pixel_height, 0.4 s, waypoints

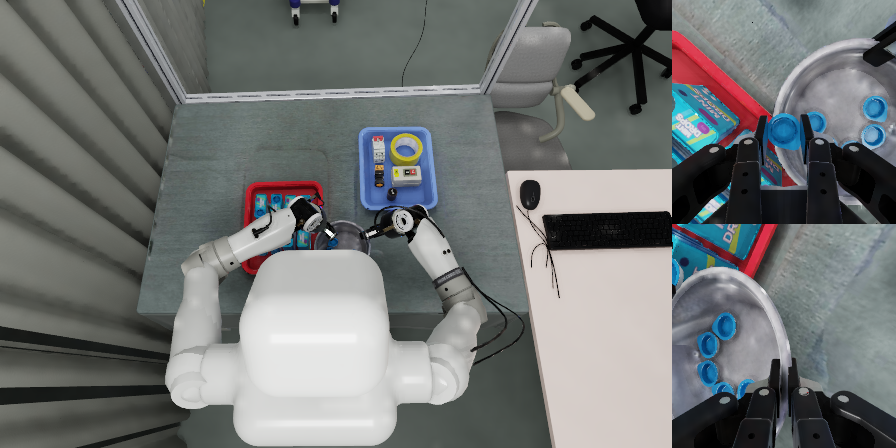R 77 1158 418, -57 82 7, 74 48 48, 8. L -39 1119 435, 25 94 23, 70 -1 -72, 30. Camera 1252, -1 93 36, 100 1 0

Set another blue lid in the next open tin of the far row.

R364235093500500500492 L293210134492498509494
